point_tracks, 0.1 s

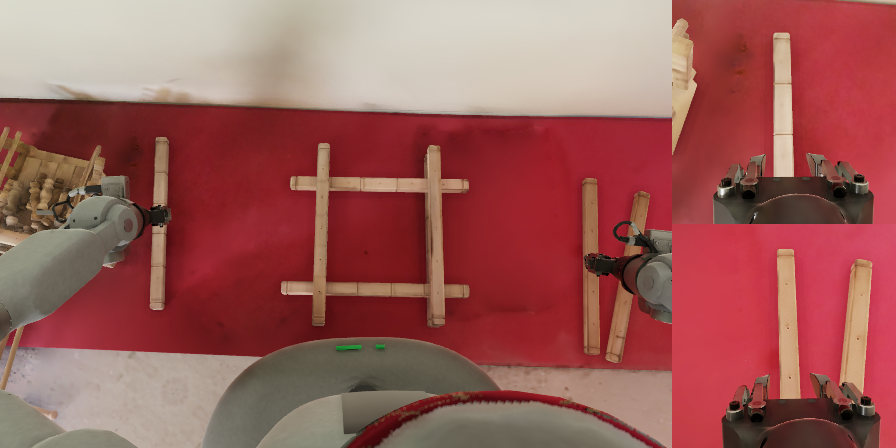R 530 72 1224, 3 -7 100, 100 9 -2, 45. L -372 -21 1248, -2 -8 100, 100 -6 1, 46. Camera 1247, 0 -27 -96
0: (624.6, 268.4, 1.104)
1: (581.9, 258.1, 1.225)
2: (614.4, 261.2, 1.223)
10: (137.5, 218.0, 1.129)
11: (171.6, 212.9, 1.249)
12: (139.6, 214.8, 1.248)

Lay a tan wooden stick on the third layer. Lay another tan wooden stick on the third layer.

0: (619.0, 270.9, 1.126)
1: (577.4, 260.6, 1.247)
2: (609.5, 263.7, 1.245)
10: (140.9, 221.5, 1.151)
11: (173.6, 216.2, 1.272)
12: (142.5, 218.0, 1.270)
